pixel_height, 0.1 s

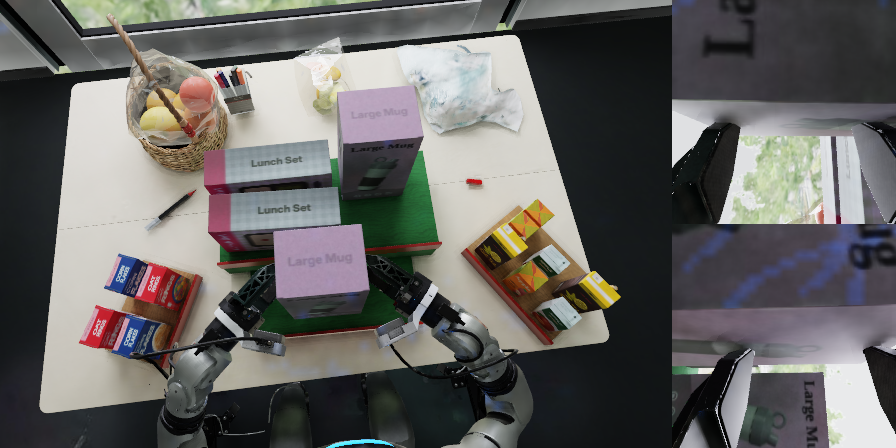R 44 633 140, -81 1 59, 0 -100 2, 62. L -98 635 127, 64 3 76, 1 100 -4, 62. Camera 926, -1 95 31, 100 1 0

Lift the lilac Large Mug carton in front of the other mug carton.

R387269310503500500499 L310277308504514500499
